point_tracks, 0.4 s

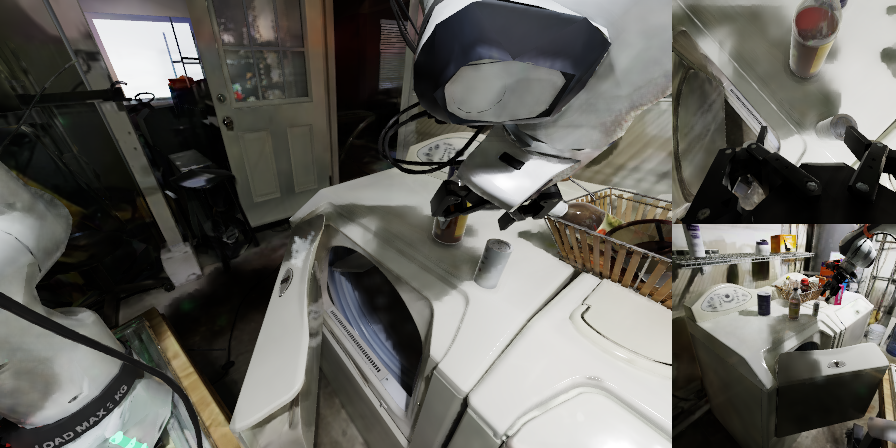R 226 1 407, 11 46 88, 99 4 -14, 88. Camera 356, -4 -85 -52
0: (507.7, 180.5, 0.301)
1: (436.9, 223.4, 0.415)
2: (505.9, 226.1, 0.399)

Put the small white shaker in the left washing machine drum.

0: (570.0, 212.4, 0.287)
1: (477.0, 243.8, 0.403)
2: (548.4, 246.6, 0.391)
